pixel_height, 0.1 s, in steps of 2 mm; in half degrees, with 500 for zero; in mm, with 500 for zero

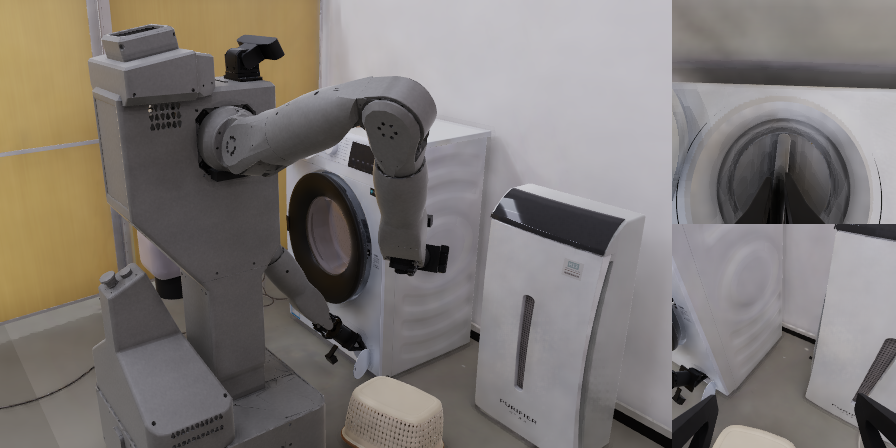R 234 630 1486, 38 34 86, 91 0 -41, 85. L 90 1199 1979, 63 70 34, -53 6 85, 8. Camera 1294, 0 34 94, 100 0 0

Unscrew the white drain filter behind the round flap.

R427256332500500500501 L362347049500499499494
